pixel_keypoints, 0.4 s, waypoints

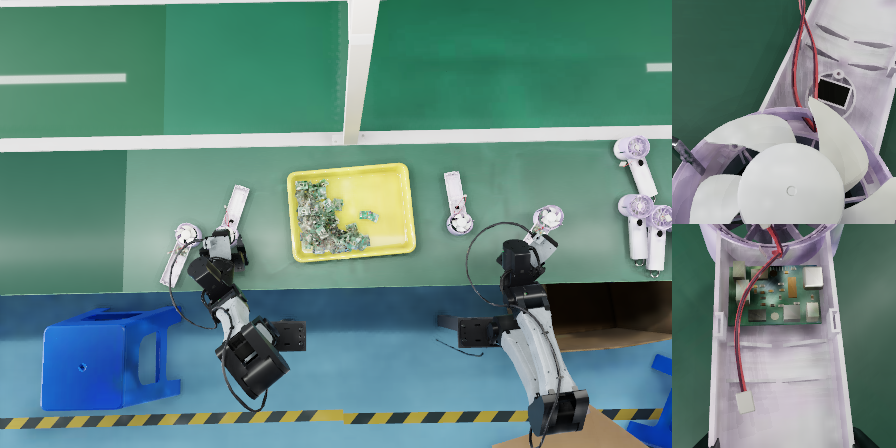R 493 67 1399, 44 -41 80, 77 63 -10, 40. L -297 45 1461, -6 -69 72, 100 -9 0, 71. Camera 1475, 0 -14 -99

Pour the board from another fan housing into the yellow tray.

R681570492683527490698543492 L385579475410524476369529475
